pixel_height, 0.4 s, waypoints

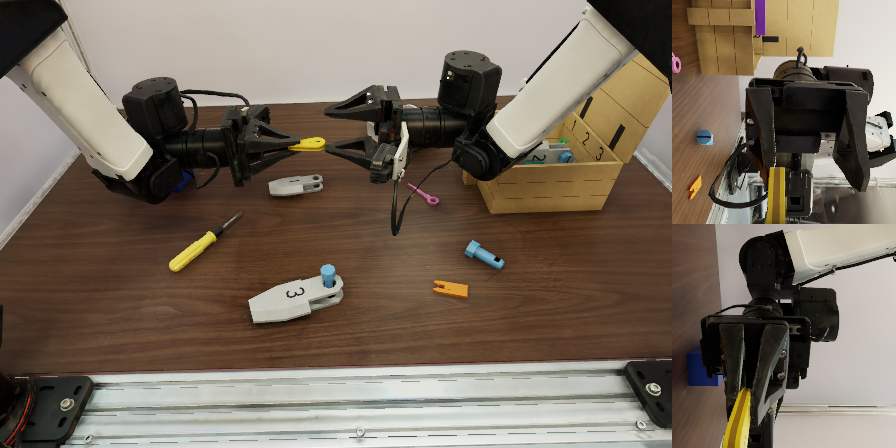R -12 295 534, -100 -2 -4, 3 -100 -4, 51. L -75 319 540, 100 -1 3, -1 -100 0, 7. Camera 454, -2 66 75, 100 3 0

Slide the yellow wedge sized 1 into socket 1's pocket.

R327144137495501496501 L293145136501502501493
